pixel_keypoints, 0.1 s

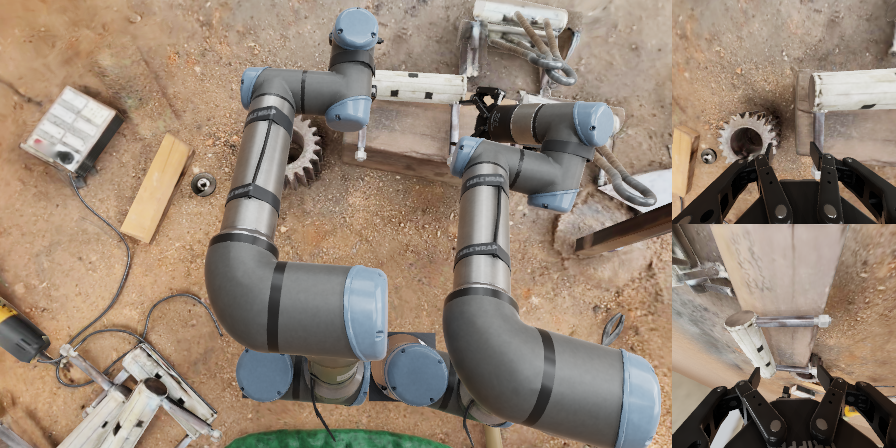R 266 -221 1044, -54 -17 82, -20 98 7, 88. L 11 -274 1092, -7 17 98, 99 11 6, 60. Camera 1235, -1 -22 -98

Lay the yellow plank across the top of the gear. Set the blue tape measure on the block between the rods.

R685430472645382474628452469 L471306509489344507455335509
